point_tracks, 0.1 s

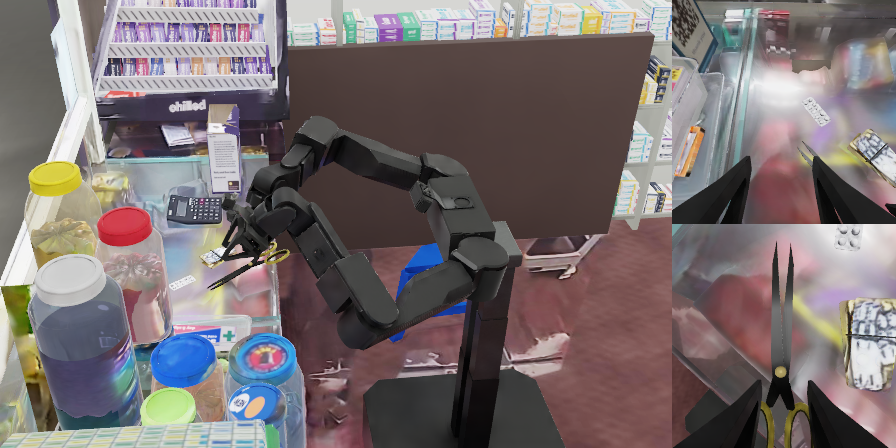R -202 62 1873, -29 93 25, -73 -38 56, 35. L -238 56 1720, -77 57 29, -11 -56 82, 47. Base. Camera 1151, 0 -83 -56
0: (264.9, 202.9, 1.844)
1: (259.4, 254.5, 1.858)
2: (243.8, 245.2, 1.889)
10: (268.3, 218.6, 1.686)
11: (227.3, 240.9, 1.748)
12: (227.2, 258.9, 1.693)
base: (0.000, 0.000, 0.000)

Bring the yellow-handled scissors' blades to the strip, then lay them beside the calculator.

0: (263.8, 204.4, 1.841)
1: (257.7, 255.9, 1.854)
2: (242.2, 246.7, 1.885)
10: (268.2, 218.7, 1.686)
11: (227.3, 241.0, 1.747)
12: (227.2, 258.8, 1.693)
base: (0.000, 0.000, 0.001)
